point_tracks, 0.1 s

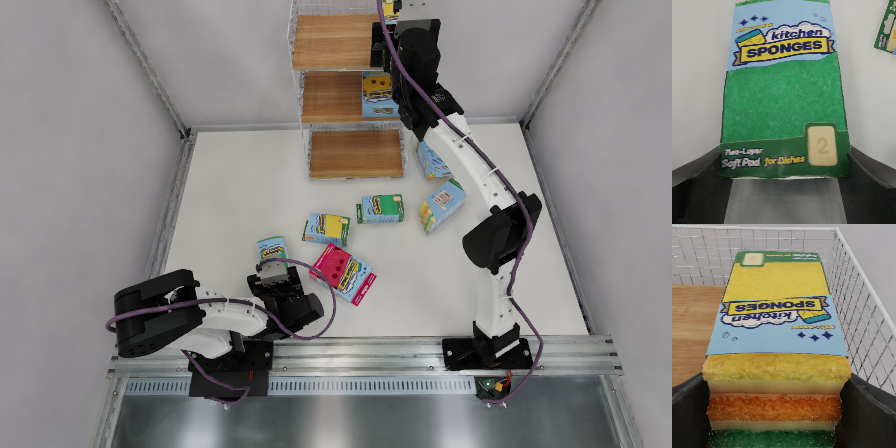R 135 -389 777, 0 -90 43, 100 -2 -5, 77. L -155 136 966, -22 -65 73, 97 -22 10, 67. Camera 939, -4 -49 -87
0: (404.3, 81.4, 0.725)
1: (376.7, 40.7, 0.779)
2: (423.2, 38.6, 0.774)
10: (281.9, 313.6, 0.878)
11: (293.1, 272.1, 0.970)
12: (260.5, 279.7, 0.962)

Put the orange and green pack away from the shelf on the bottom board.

0: (407.3, 86.0, 0.700)
1: (378.6, 43.7, 0.755)
2: (426.5, 41.5, 0.750)
10: (281.9, 306.0, 0.841)
11: (286.5, 265.4, 0.931)
12: (268.1, 269.6, 0.928)
